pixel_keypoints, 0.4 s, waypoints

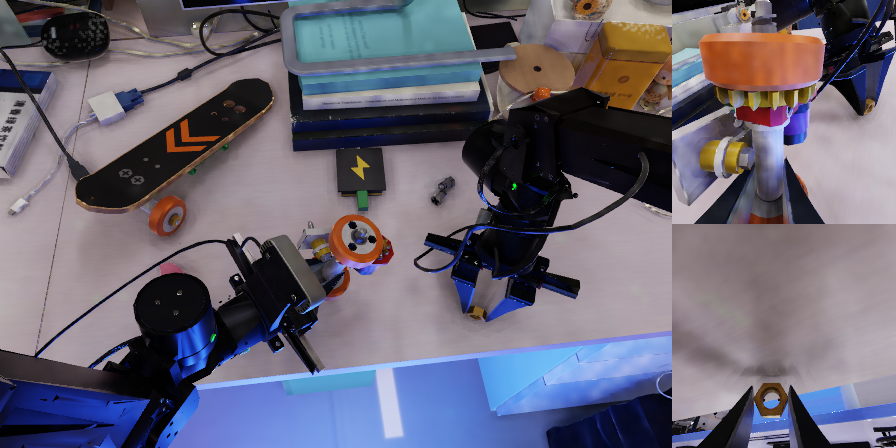R 168 102 614, -15 78 61, 92 33 -20, 22. L -7 52 579, 79 -42 46, 56 80 -23, 18. Camera 605, 0 -49 -87

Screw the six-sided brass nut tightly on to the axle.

R670549450633622496650631503 L400650500499580504488559496
